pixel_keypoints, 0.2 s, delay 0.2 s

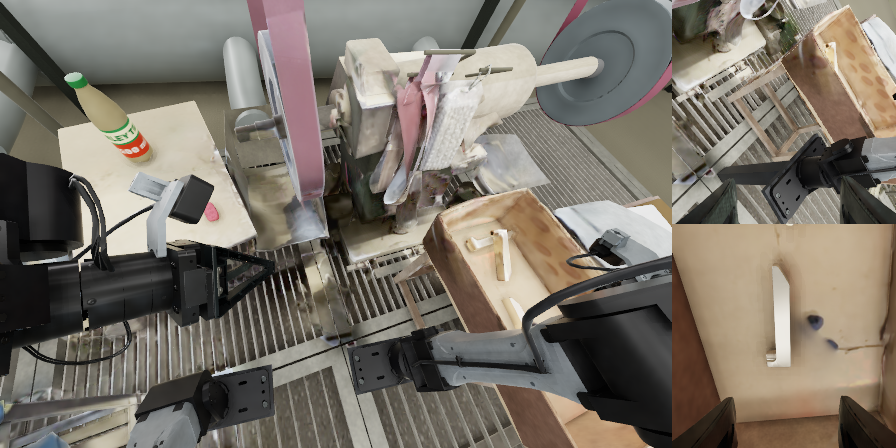R 436 140 414, -11 45 88, 97 -15 19, 52. L -103 49 301, 70 -5 72, 72 2 -70, 52. Camera 564, 9 -44 -89

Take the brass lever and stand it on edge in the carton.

R858603491743632493778618494 L287595500432567495402555505
